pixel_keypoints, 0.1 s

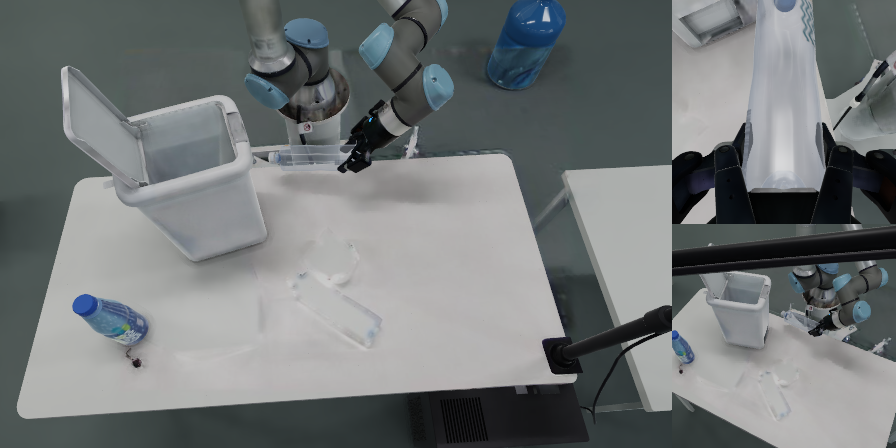R 20 -160 1024, -60 37 71, 10 -84 53, 59. Camera 952, -1 -45 -89

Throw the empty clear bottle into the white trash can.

R527329426500389449504374432
